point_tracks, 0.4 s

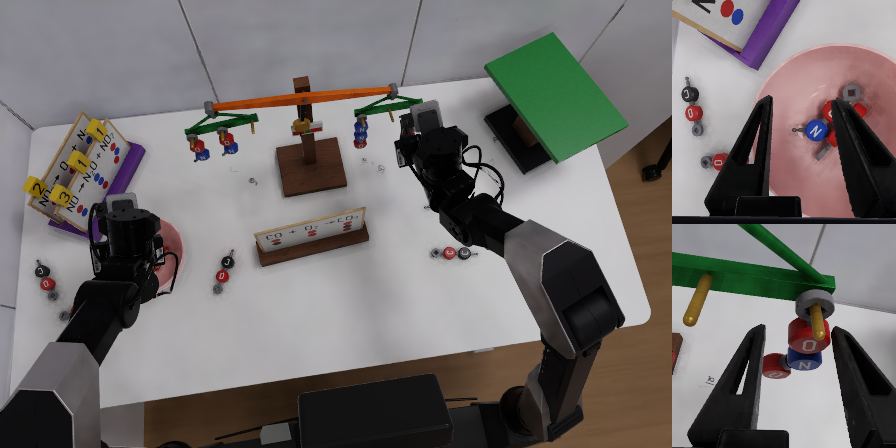R 143 -181 872, -13 -75 65, 97 -24 -8, 39. L -362 26 849, -44 -30 84, 90 -14 42, 39. Camera 944, 0 -32 -95
0: (434.3, 166.8, 0.794)
1: (400.5, 125.4, 0.875)
2: (433.3, 116.9, 0.870)
10: (131.5, 265.7, 0.747)
11: (143.3, 236.8, 0.861)
12: (106.0, 242.1, 0.836)

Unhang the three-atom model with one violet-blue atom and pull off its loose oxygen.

0: (435.5, 165.7, 0.794)
1: (412.7, 121.7, 0.874)
2: (423.8, 118.9, 0.872)
10: (131.5, 265.7, 0.748)
11: (143.5, 236.9, 0.861)
12: (105.9, 242.2, 0.836)
